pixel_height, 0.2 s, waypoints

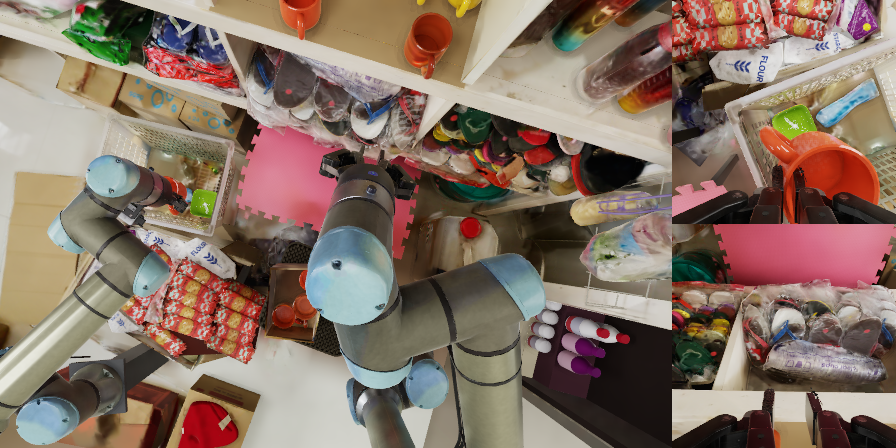R 78 575 141, 17 81 57, -96 0 28, 27. L -379 986 130, -1 100 1, -81 -2 58, 9. Camera 1202, 4 100 6, 100 -4 0

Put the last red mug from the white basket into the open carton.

R391112674499498501501 L197219225502522501491
